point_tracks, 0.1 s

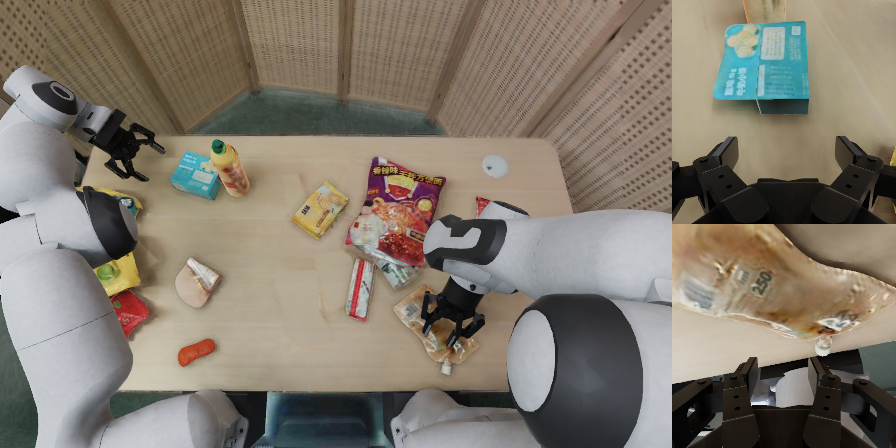R 232 248 820, -28 85 45, 91 38 -16, 45. L -500 -161 1001, 59 47 65, -32 88 -35, 85. Camera 924, 0 -36 -93
0: (462.1, 293.7, 0.766)
1: (425.3, 328.2, 0.825)
2: (453.0, 340.7, 0.815)
10: (110.6, 137.8, 0.923)
11: (144.4, 181.3, 0.983)
12: (163.3, 149.9, 1.020)

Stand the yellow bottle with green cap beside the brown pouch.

0: (431.4, 268.6, 0.731)
1: (393.2, 299.7, 0.804)
2: (421.8, 317.0, 0.787)
10: (117.2, 142.0, 0.945)
11: (149.4, 184.5, 1.006)
12: (168.0, 153.7, 1.043)
